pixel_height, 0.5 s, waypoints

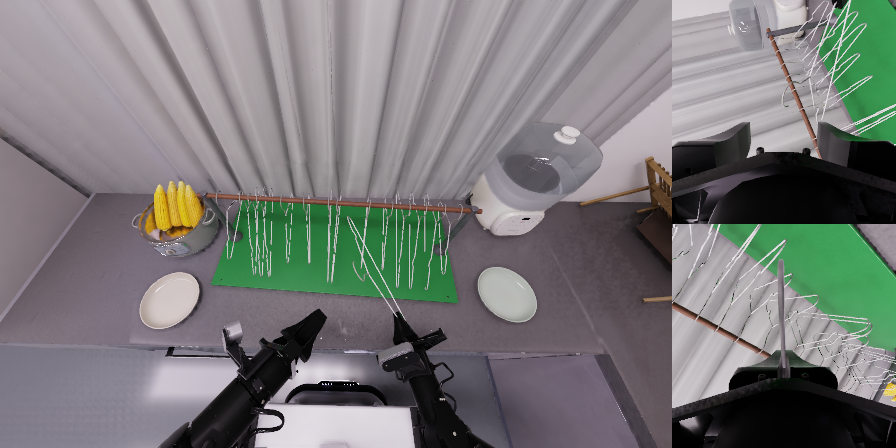R 155 609 106, -15 32 94, -81 50 -30, 2. L -43 431 67, 61 29 74, -35 93 -7, 60. Camera 865, 0 85 53, 100 0 0

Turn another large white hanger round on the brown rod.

R361284239486539550499 L315323421498499505501
